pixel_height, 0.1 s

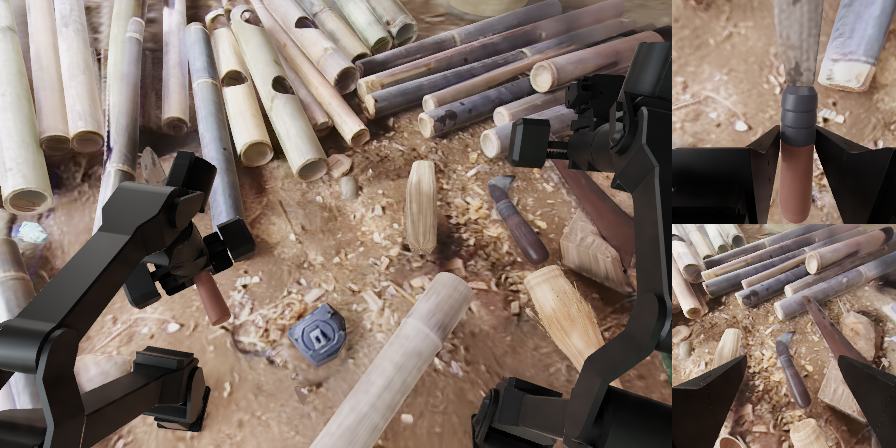R 323 477 440, 7 73 68, 99 -1 -10, 86. L -219 638 317, -8 98 16, 87 -1 49, 26. Camera 726, 0 84 55, 100 0 0

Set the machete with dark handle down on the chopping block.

R563148249500500500501 L195268117508500505474
